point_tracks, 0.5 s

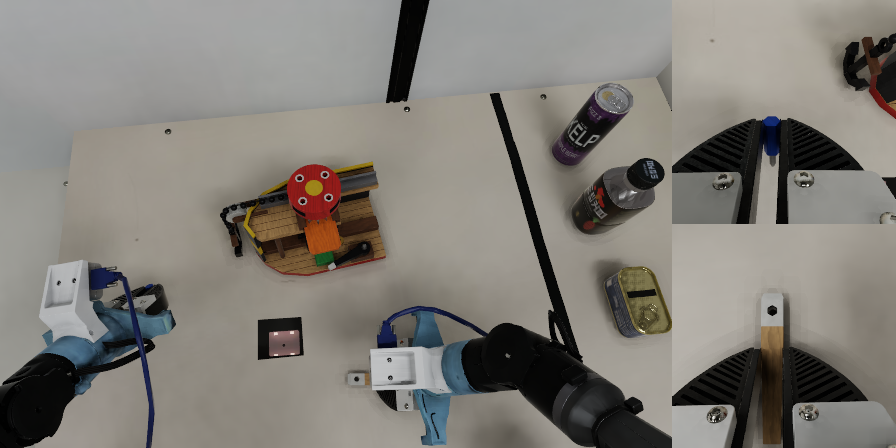R 70 218 659, -48 34 81, -2 -92 38, 14. L -259 99 648, 13 -31 94, 97 -16 -19, 11. Camera 710, 0 -39 -92
0: (442.3, 371.1, 0.562)
1: (386.7, 391.4, 0.652)
2: (385.3, 365.9, 0.665)
10: (95.3, 342.9, 0.535)
11: (158.7, 294.2, 0.645)
12: (138.9, 297.1, 0.651)

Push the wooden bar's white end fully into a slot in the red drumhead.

0: (443.2, 372.1, 0.563)
1: (387.6, 387.0, 0.656)
2: (386.9, 372.1, 0.664)
10: (130.9, 360.7, 0.510)
11: (182.7, 277.5, 0.594)
12: (168.5, 277.0, 0.598)
